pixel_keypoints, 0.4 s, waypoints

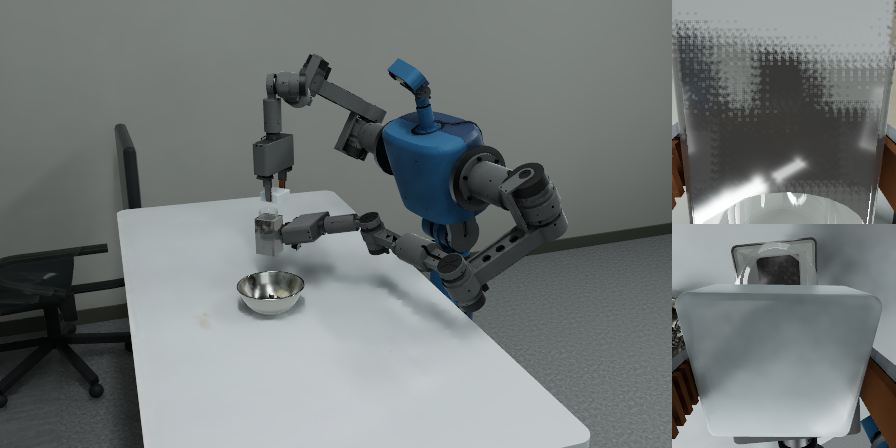R -163 -82 1928, 1 94 34, 48 -30 82, 59. L -175 22 1971, -90 11 42, -37 31 -87, 60. Base. Head -14 45. Camera 826, 0 -94 -34

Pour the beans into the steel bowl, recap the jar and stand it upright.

R431398508429464517437459499 L475505500434515509440509491 B500500500 E500500
